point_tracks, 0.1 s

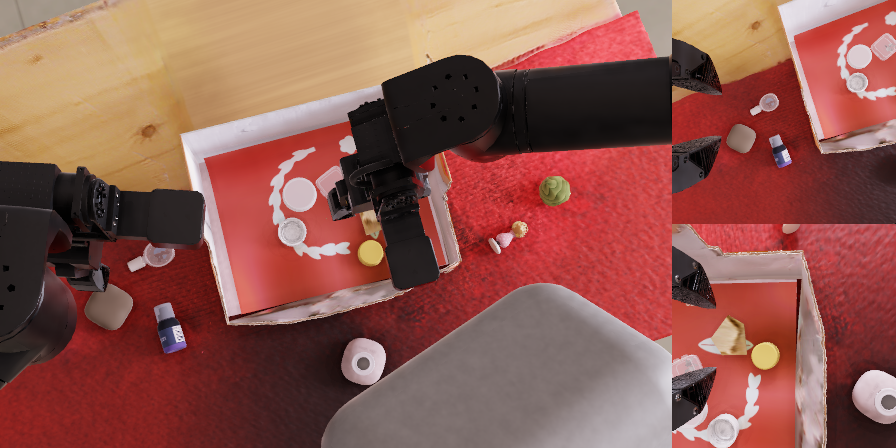R 50 -24 1136, 1 19 98, -97 26 -4, 59. L -243 25 987, -1 19 98, -6 98 -19, 42. Camera 1158, 0 -19 -98
0: (381.2, 181.4, 1.018)
1: (408.9, 195.9, 1.137)
2: (345.7, 212.6, 1.134)
10: (74.5, 226.4, 0.870)
11: (101.6, 277.1, 0.982)
12: (108.0, 219.2, 0.993)

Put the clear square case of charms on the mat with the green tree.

0: (379.9, 177.1, 1.006)
1: (404.1, 200.4, 1.124)
2: (346.6, 201.5, 1.124)
10: (74.1, 226.2, 0.870)
11: (101.4, 276.9, 0.982)
12: (107.7, 219.1, 0.993)
